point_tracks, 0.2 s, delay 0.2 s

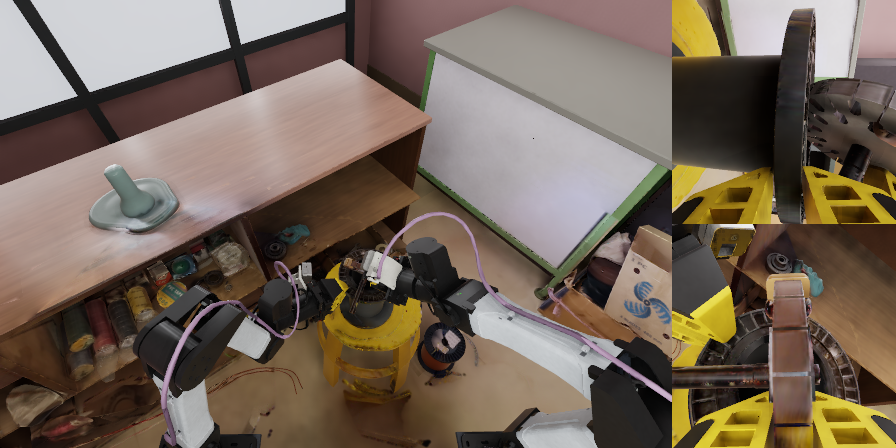R 92 113 775, -58 -6 81, 37 -91 19, 12. L 16 159 826, 85 -29 44, 13 -69 -71, 15. Camera 905, -3 -62 -78
0: (417.0, 284.8, 0.677)
1: (373.9, 280.4, 0.772)
2: (378.7, 267.2, 0.778)
10: (298.2, 309.3, 0.774)
11: (343.7, 285.5, 0.814)
12: (341.7, 293.5, 0.839)

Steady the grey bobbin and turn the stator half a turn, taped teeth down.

0: (406.1, 269.4, 0.639)
1: (372.4, 266.7, 0.747)
2: (375.2, 258.1, 0.750)
10: (298.1, 309.3, 0.774)
11: (343.2, 287.2, 0.819)
12: (342.0, 291.8, 0.833)
